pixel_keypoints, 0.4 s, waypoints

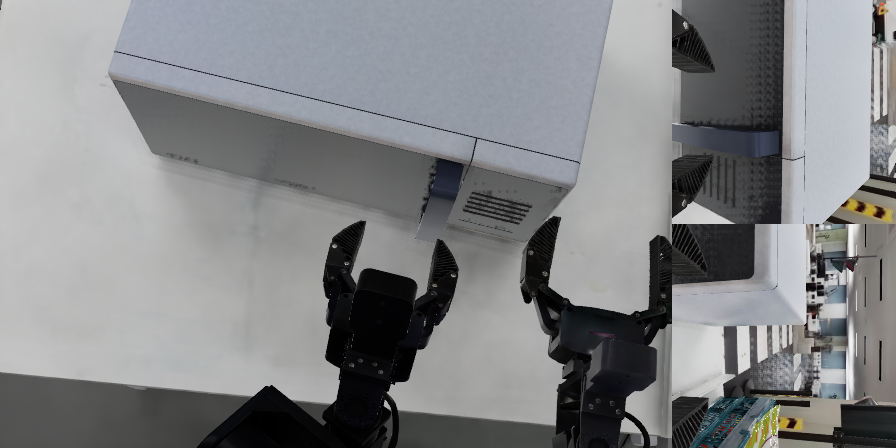R 283 -4 1003, 19 -92 35, 98 18 -4, 99. L 64 19 974, 22 -66 72, 97 24 -7, 73. Camera 1174, 0 -25 -97

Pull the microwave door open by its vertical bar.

L583605522637502525563474523
